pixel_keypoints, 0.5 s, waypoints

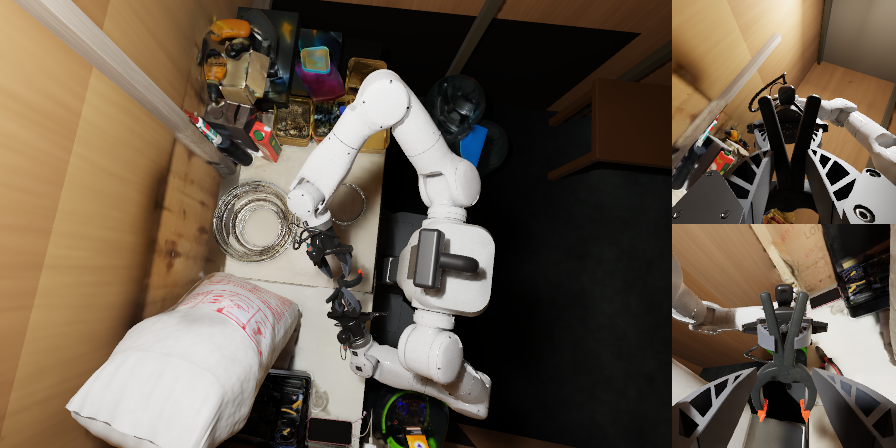R 10 146 988, 32 88 34, -84 10 53, 51. L 13 197 984, -32 -88 -34, 84 -10 -53, 30. Camera 1360, 0 -15 -99

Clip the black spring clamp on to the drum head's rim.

R490520499515572497492573502 L510643531494599547489600532
